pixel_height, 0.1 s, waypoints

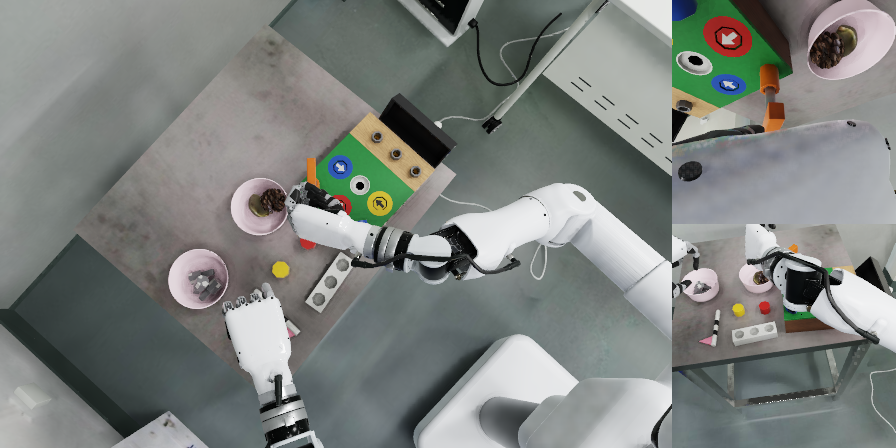R -47 827 185, -22 77 60, -97 -8 -25, 33, tips -39 123 190, -45 174 208, -50 121 152, -70 125 143, -91 131 136. L -112 794 -6, -7 89 46, -19 -46 87, 24, tips 22 98 202, 22 159 213, 33 118 159, 55 122 155, 77 127 151. Camera 1001, 0 99 16, 100 0 0

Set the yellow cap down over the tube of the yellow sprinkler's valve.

R306236140493470491520t500495501i501505500 L260317205500497504505t500501500i500499500
